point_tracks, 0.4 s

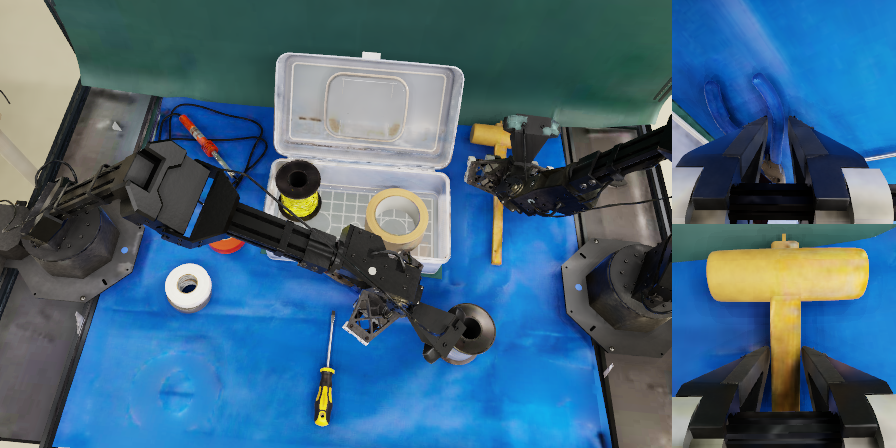R 319 -114 988, 10 -36 93, 99 14 -5, 22. L 65 134 868, -11 27 96, -60 75 -28, 9. Camera 849, 2 -44 -90
0: (514.2, 183.2, 0.877)
1: (489.3, 164.0, 0.989)
2: (511.3, 166.9, 0.987)
10: (388.9, 292.4, 0.753)
11: (369.1, 309.3, 0.864)
12: (379.0, 295.8, 0.872)

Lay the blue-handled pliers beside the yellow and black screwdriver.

0: (519.0, 176.3, 0.856)
1: (498.5, 158.1, 0.967)
2: (509.9, 159.6, 0.966)
10: (383.1, 294.5, 0.734)
11: (365.3, 309.2, 0.846)
12: (372.4, 299.8, 0.851)
